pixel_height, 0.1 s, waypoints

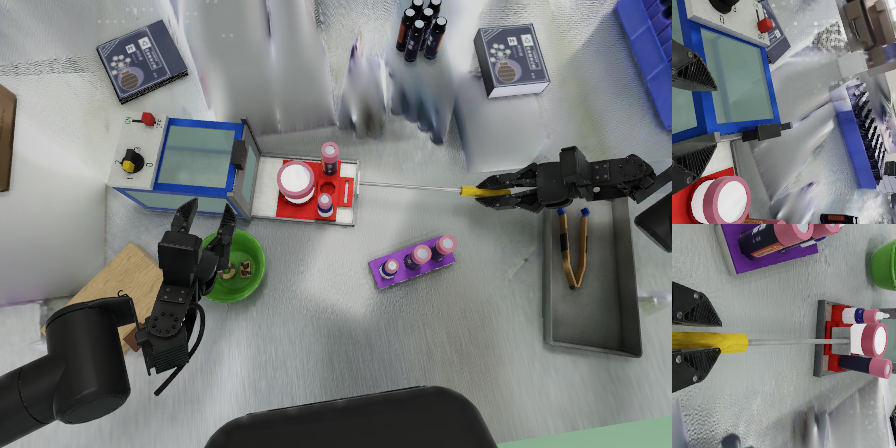R 306 748 278, -75 65 11, 8 -7 99, 20. L -217 632 204, 2 46 89, 97 22 -13, 49. Camera 830, 0 96 27, 100 0 0

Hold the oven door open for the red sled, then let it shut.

R483192082500500500481 L221193195504498486501
